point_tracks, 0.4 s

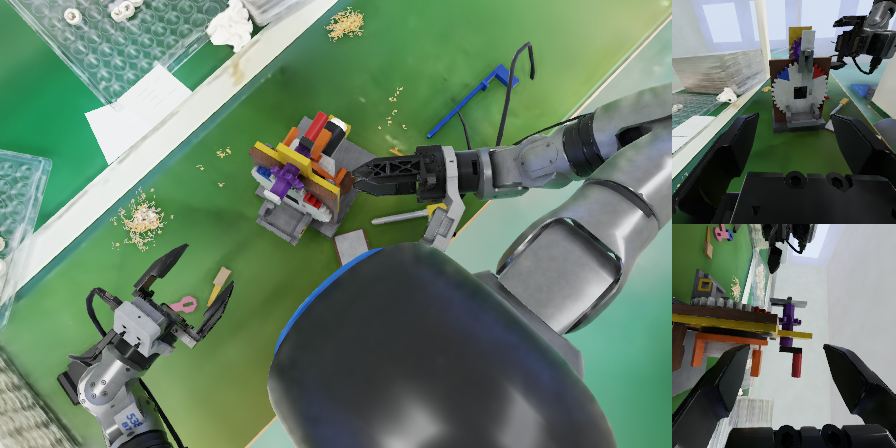R 31 -52 606, -100 7 5, -6 -11 -99, 70. L -160 56 632, 61 -77 19, 79 61 -8, 70. Camera 765, 0 -19 -98
0: (466.6, 172.0, 0.599)
1: (362.9, 186.4, 0.650)
2: (362.3, 171.5, 0.561)
10: (136.9, 350.3, 0.609)
11: (232.8, 292.8, 0.628)
12: (176.2, 247.5, 0.636)

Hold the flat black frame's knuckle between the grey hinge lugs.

0: (454.5, 203.1, 0.617)
1: (359.3, 232.6, 0.671)
2: (352.9, 221.2, 0.583)
10: (114.1, 356.3, 0.592)
11: (218.1, 304.3, 0.636)
12: (163.7, 256.0, 0.642)
